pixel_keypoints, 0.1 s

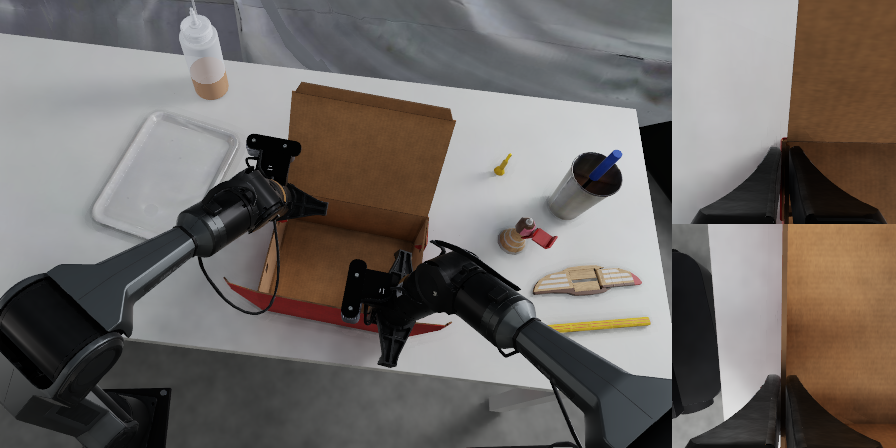R 60 139 770, -31 35 88, 19 -89 42, 3. L -90 -42 834, 5 -5 100, 98 19 -4, 5. Camera 851, 5 -41 -91

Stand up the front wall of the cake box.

R573611509538647508539629506 L432462500452464500439460500
